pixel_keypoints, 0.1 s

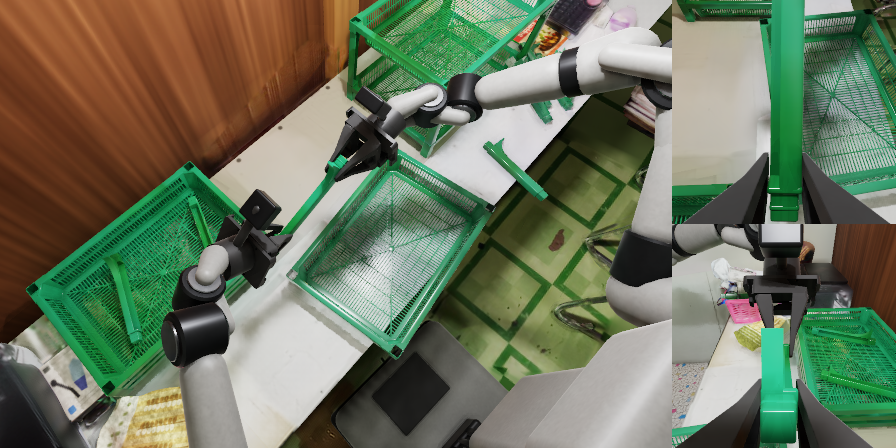R -1 -85 660, -71 69 -14, -70 -66 29, 20. L -89 18 680, 57 -27 78, 70 65 -28, 20. Camera 861, 0 -40 -92

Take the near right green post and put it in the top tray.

R551348500504427504495416496 L390553500450522504442511496
